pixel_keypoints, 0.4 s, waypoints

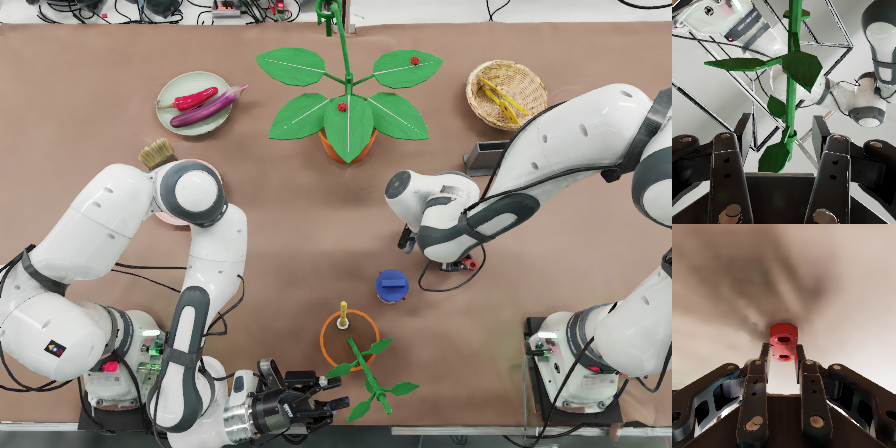R 333 94 1059, 60 49 63, 37 -87 32, 24. L 7 325 797, 95 -30 -11, -32 -90 -31, 46. Camera 1053, -1 -35 -94

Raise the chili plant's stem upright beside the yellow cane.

R607522502627560505629550498 L445772495497730496508765495
